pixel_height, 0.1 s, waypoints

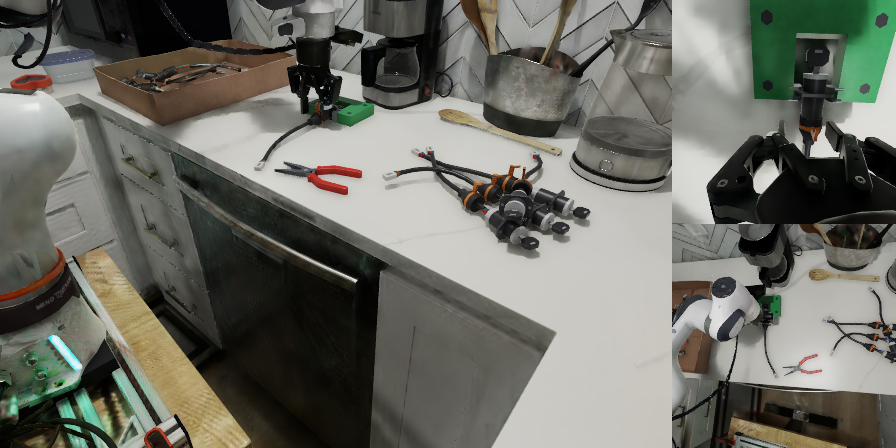R -55 362 953, -3 100 2, 78 3 -62, 52. Camera 392, -1 58 81, 100 2 0

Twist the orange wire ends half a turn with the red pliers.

R317100062498501498501
